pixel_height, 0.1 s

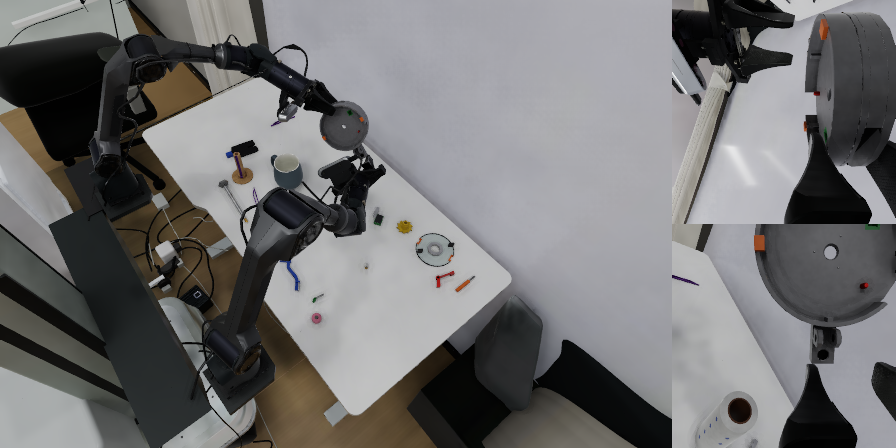R 67 819 719, 16 23 96, 80 -60 1, 43. L -7 730 823, 86 34 -39, 26 36 90, 33. Camera 1095, 0 84 55, 100 0 0

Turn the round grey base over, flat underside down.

R361164276500500500501 L334107369498499499467
